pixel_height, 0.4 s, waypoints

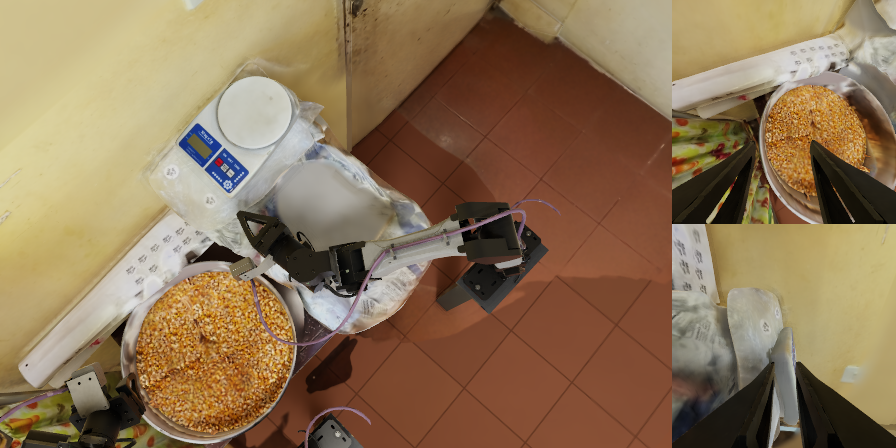R -187 1009 264, -78 7 63, -7 -100 3, 21. L -422 1064 -38, -12 77 63, 93 -14 35, 54. Camera 1303, -2 97 24, 100 2 0

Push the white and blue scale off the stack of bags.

R223211290500544500486 L117385239500500500499
